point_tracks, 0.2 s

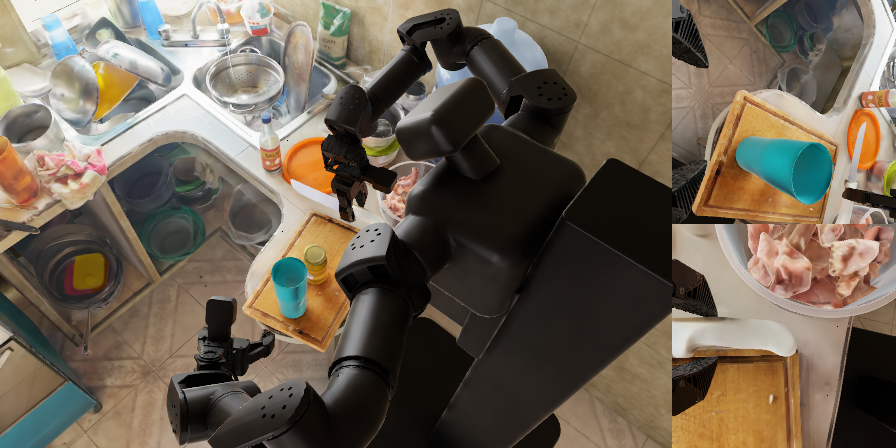R 54 -30 1415, 16 54 83, -48 77 -41, 40. L -193 221 1132, 7 -17 98, 99 9 -5, 85. Camera 1222, 0 -57 -82
0: (350.1, 185.3, 1.316)
1: (361.6, 203.9, 1.428)
2: (350.9, 221.4, 1.403)
10: (229.7, 351.2, 1.014)
11: (269.1, 330.8, 1.130)
12: (220.0, 325.9, 1.135)

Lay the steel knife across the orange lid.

0: (341.3, 162.3, 1.355)
1: (349.7, 188.2, 1.458)
2: (345.6, 193.5, 1.450)
10: (229.6, 351.2, 1.014)
11: (269.2, 330.8, 1.130)
12: (220.0, 325.9, 1.135)
